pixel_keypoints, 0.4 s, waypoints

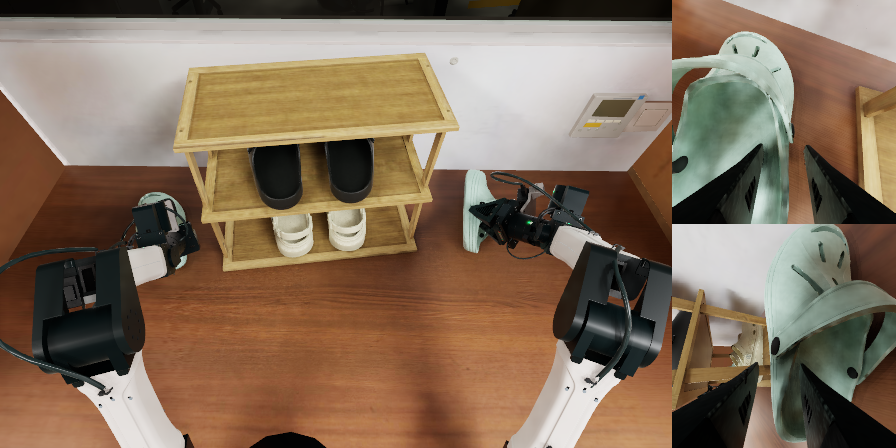R 329 -20 880, -59 -27 76, 53 57 62, 42. L -372 31 912, -19 -15 97, 93 -34 13, 42. Camera 786, 0 -59 -80

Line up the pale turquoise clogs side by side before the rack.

R691509501638476504645497499 L334535500359511501332527500
